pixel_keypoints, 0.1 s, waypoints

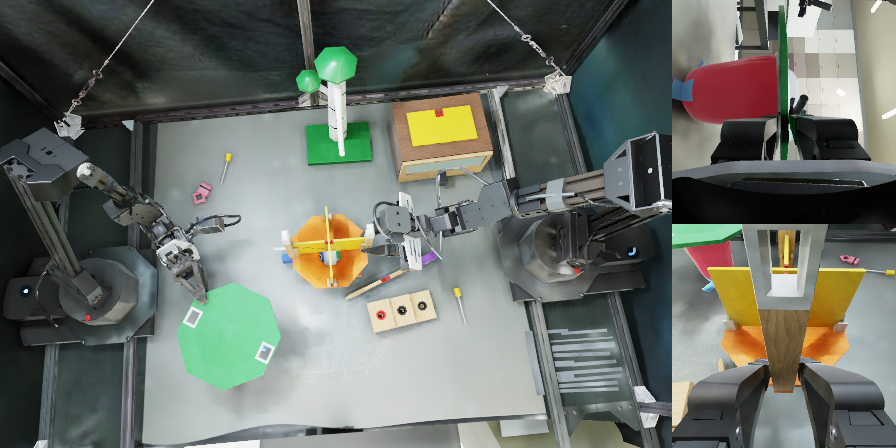R 59 40 950, -81 24 53, -10 -95 28, 20. L -255 147 904, 62 74 -27, -4 -31 -95, 6. Camera 1019, -1 -28 -96

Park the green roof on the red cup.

R582510498529537503529523497 L338545508368612511371615505
